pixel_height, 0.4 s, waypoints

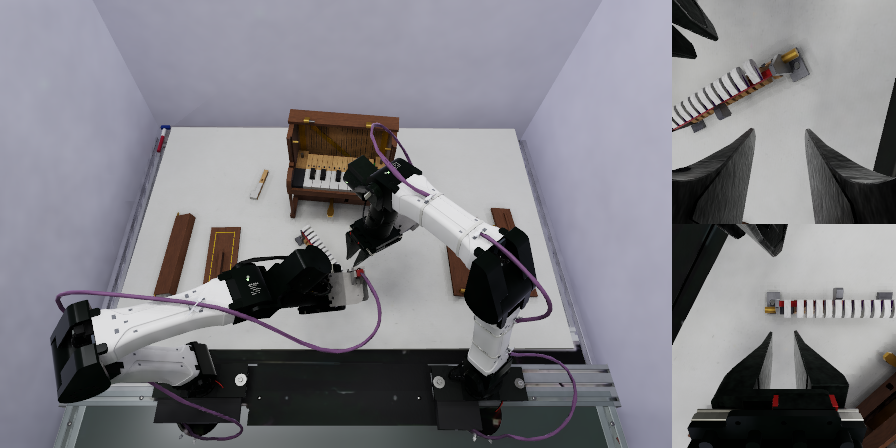R 55 811 396, -13 99 -9, -56 0 83, 20. L -9 813 320, 60 73 33, 12 33 -94, 36. Camera 971, 1 86 51, 100 -1 0

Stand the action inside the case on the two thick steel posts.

R356258160500500500501 L317273137493467441501
